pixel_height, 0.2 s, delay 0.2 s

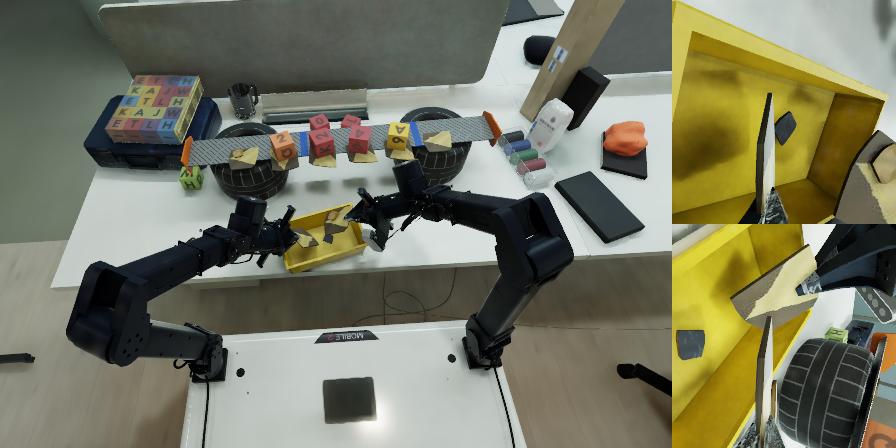R 12 743 503, -87 48 6, -48 -88 5, 0. L -117 778 468, 54 71 45, 54 -70 47, 0. Camera 858, -2 84 55, 100 3 0

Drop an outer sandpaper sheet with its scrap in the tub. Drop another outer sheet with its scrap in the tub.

R347222096499499481499 L297237083501500500499
